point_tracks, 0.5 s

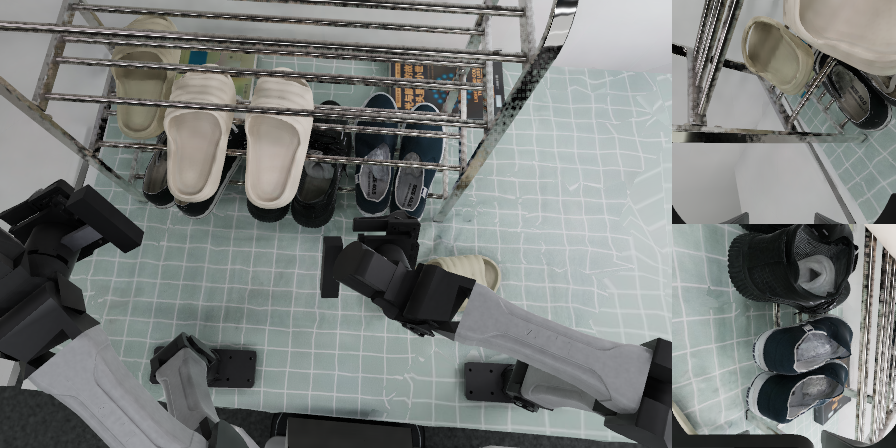R 107 11 748, -12 -49 87, 8 -87 -48, 60. L -405 -22 637, -15 -66 74, 43 63 65, 54. Camera 915, 0 -30 -96
0: (420.0, 271.6, 0.644)
1: (396.4, 250.5, 0.767)
2: (403.2, 209.4, 0.729)
10: (23.1, 270.1, 0.549)
11: (75.0, 224.8, 0.661)
12: (31.1, 191.3, 0.613)

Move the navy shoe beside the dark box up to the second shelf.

0: (443.3, 272.6, 0.650)
1: (414.2, 254.7, 0.773)
2: (424.2, 213.3, 0.739)
10: (23.1, 270.2, 0.549)
11: (75.0, 224.9, 0.661)
12: (31.1, 191.3, 0.613)
